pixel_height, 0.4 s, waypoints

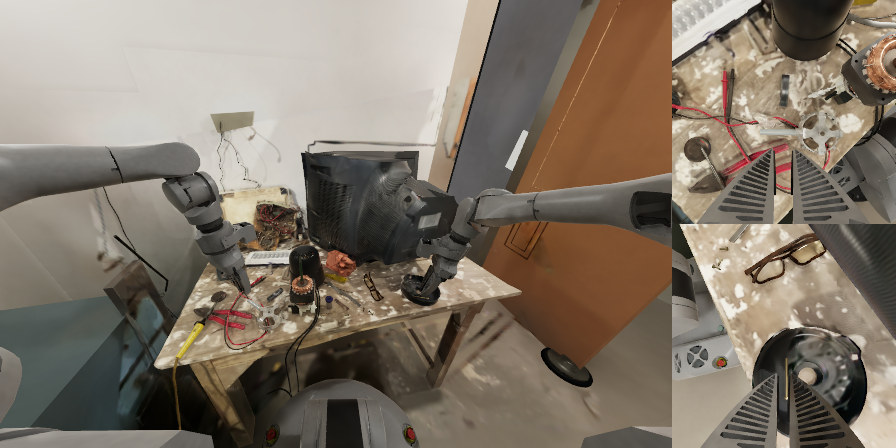R 328 545 526, -21 98 6, 23 -1 97, 11. L -287 462 451, 7 99 12, 85 0 -52, 19. Base. Camera 589, 0 45 89, 100 -1 0

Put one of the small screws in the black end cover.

R419288074510496499501 L244289127500500500499 B500500500
